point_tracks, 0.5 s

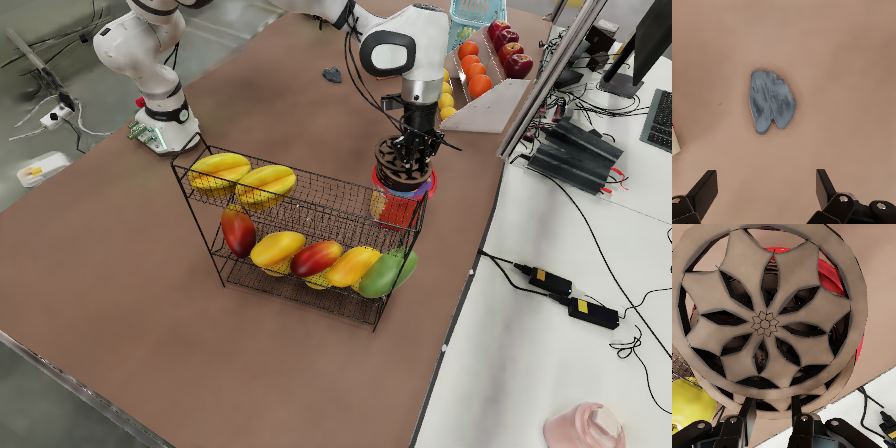R 201 -138 915, 6 81 59, 93 -26 26, 32. L -16 -751 1395, -7 58 81, -99 9 -15, 86. Camera 871, 6 -58 -81
0: (419.1, 123.5, 0.845)
1: (406.4, 171.8, 0.909)
2: (424.4, 167.3, 0.922)
10: (333.7, -5.0, 1.298)
11: (318.2, 29.3, 1.388)
12: (345.3, 28.9, 1.403)

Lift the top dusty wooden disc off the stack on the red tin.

0: (418.1, 120.5, 0.848)
1: (405.5, 168.8, 0.912)
2: (423.6, 164.2, 0.926)
10: (333.7, -4.9, 1.297)
11: (318.1, 29.4, 1.386)
12: (345.2, 29.1, 1.402)
